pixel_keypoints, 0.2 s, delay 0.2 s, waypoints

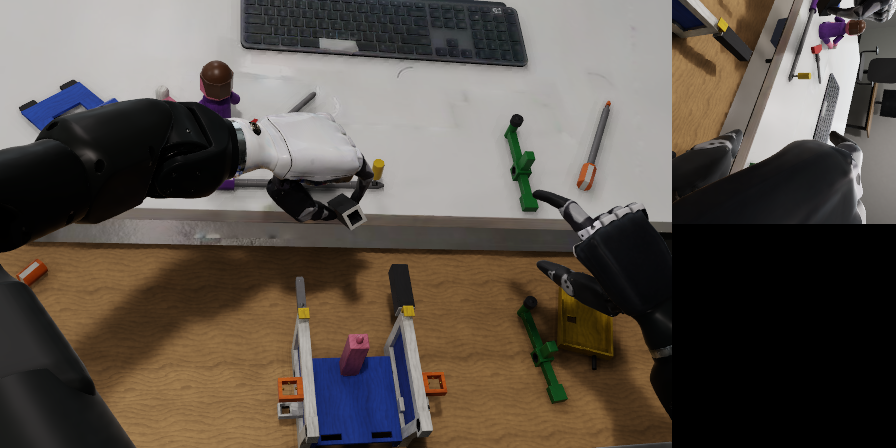R 216 10 777, -68 -23 69, -20 -85 -48, 76, tips -22 73 170, -24 160 175, -27 102 120, -46 104 116, -64 103 111. L 8 -15 778, 28 59 76, 84 -54 10, 18, tips -5 94 163, -4 135 174, 7 99 121, 26 105 118, 44 109 116. Camera 713, 14 -57 -81

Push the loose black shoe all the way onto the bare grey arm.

R815561500707575502699453498t500501500i500499500 L478411523494484542477492545t500500500m500500500l500500500
